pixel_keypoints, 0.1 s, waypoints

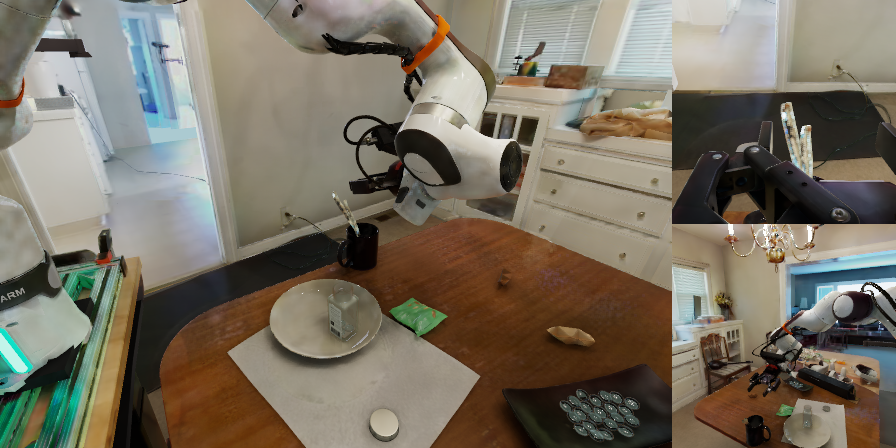R 68 -96 746, -51 -6 86, 83 -28 48, 78. Camera 485, -2 -89 -46

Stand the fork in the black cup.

R569424489512439486549425494
